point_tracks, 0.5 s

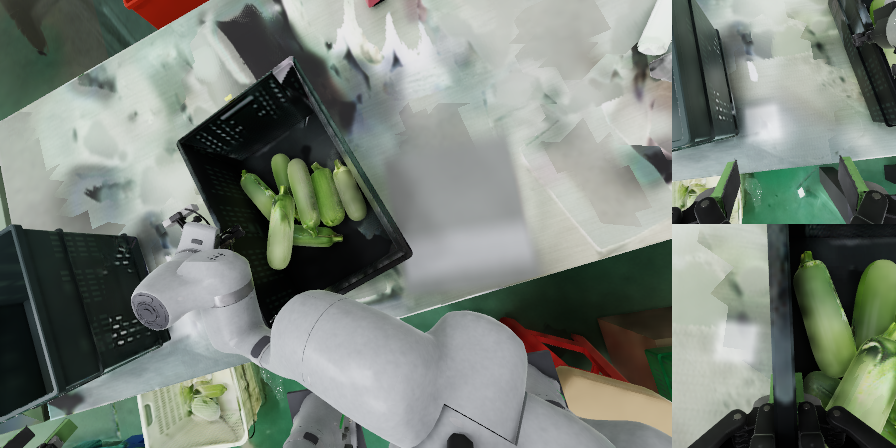R -271 20 770, 4 -34 94, 83 -51 -22, 13. L -476 336 487, 7 -38 92, 95 -27 -18, 87. Camera 857, -22 -7 -97
0: (213.2, 251.0, 0.657)
1: (228.4, 234.7, 0.774)
2: (237.8, 228.5, 0.766)
10: (-39.9, 520.9, 0.376)
11: (75.6, 421.2, 0.477)
12: (26.2, 430.4, 0.497)

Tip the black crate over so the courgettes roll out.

0: (186.9, 219.4, 0.557)
1: (204.2, 207.2, 0.672)
2: (212.2, 203.8, 0.671)
10: (-40.2, 521.0, 0.376)
11: (75.3, 421.1, 0.477)
12: (25.8, 430.4, 0.497)
